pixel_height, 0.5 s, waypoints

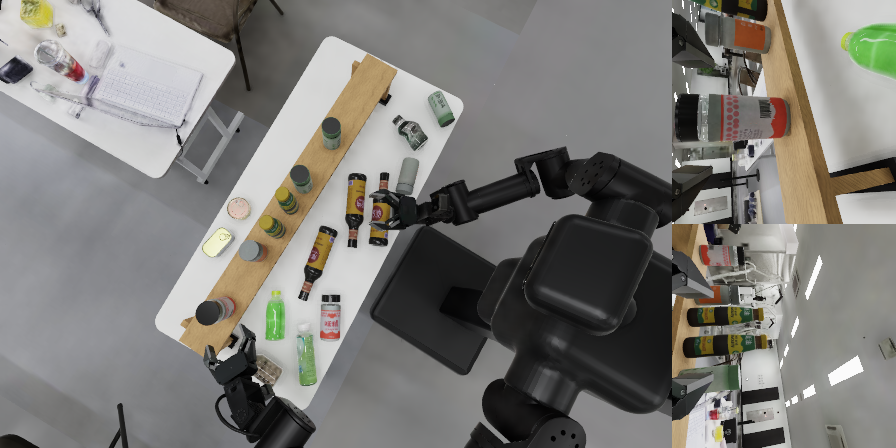R 102 895 171, -96 -28 5, 3 8 100, 72. L -280 882 -159, -47 49 73, -84 0 -54, 89. Camera 1124, 0 99 14, 100 0 0

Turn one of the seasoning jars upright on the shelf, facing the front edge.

R372209229500500500501 L218310198499499500501
